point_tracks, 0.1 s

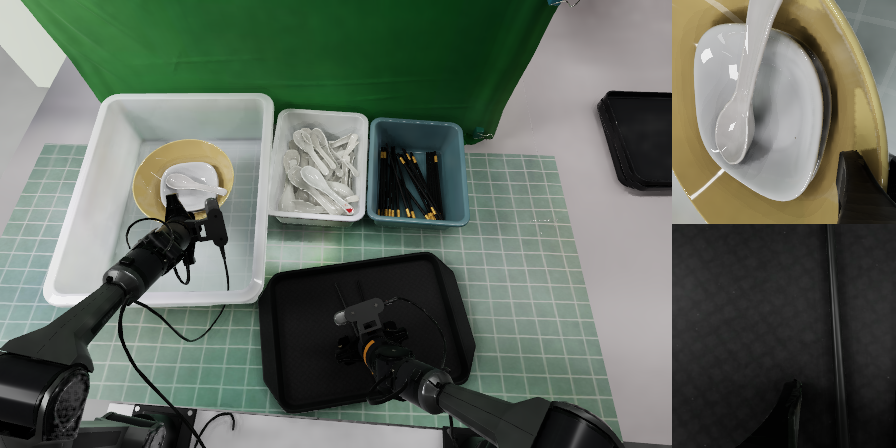R 59 236 808, -14 5 99, 95 -29 14, 69. L -317 -4 826, -16 -20 97, 16 96 23, 5. Camera 845, 2 -44 -90
0: (377.7, 351.4, 0.689)
1: (344.0, 342.6, 0.802)
2: (383.5, 328.7, 0.815)
10: (175.6, 235.0, 0.710)
11: (190.8, 227.7, 0.829)
12: (187.8, 216.4, 0.823)

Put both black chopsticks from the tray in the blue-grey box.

0: (378.5, 351.3, 0.693)
1: (345.2, 343.3, 0.805)
2: (384.8, 329.6, 0.818)
10: (177.5, 238.9, 0.722)
11: (191.4, 231.1, 0.840)
12: (189.3, 222.3, 0.836)
